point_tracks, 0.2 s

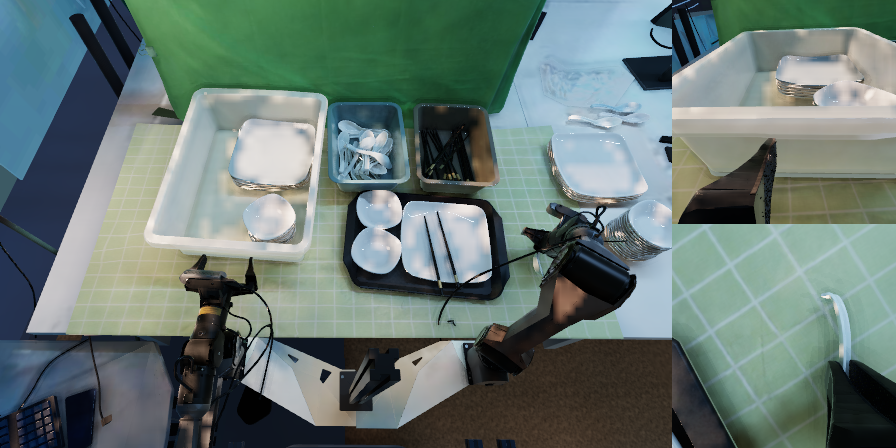R 551 62 980, 19 18 96, 84 47 -26, 10. L -249 86 845, 3 -74 67, 100 6 3, 100. Camera 925, 0 -47 -88
0: (560.0, 241.2, 0.864)
1: (536.8, 244.6, 0.984)
2: (547.9, 250.0, 0.976)
10: (214.8, 307.9, 0.764)
11: (253.9, 262.7, 0.846)
12: (201.5, 259.8, 0.843)

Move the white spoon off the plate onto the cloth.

0: (575.2, 242.4, 0.866)
1: (549.8, 245.7, 0.985)
2: (557.4, 248.8, 0.981)
10: (214.8, 307.9, 0.764)
11: (253.9, 262.7, 0.846)
12: (201.5, 259.7, 0.843)
